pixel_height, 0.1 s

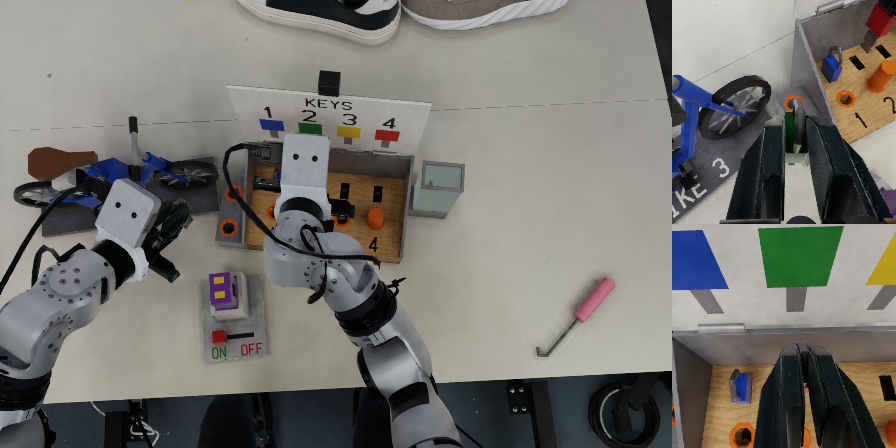R -30 710 275, 8 57 82, 100 0 -10, 4. L -187 689 207, 44 57 70, 85 0 -53, 12. Camera 835, 0 96 27, 100 0 0

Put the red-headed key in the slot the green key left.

R335170132501499499496 L178210146500500500488
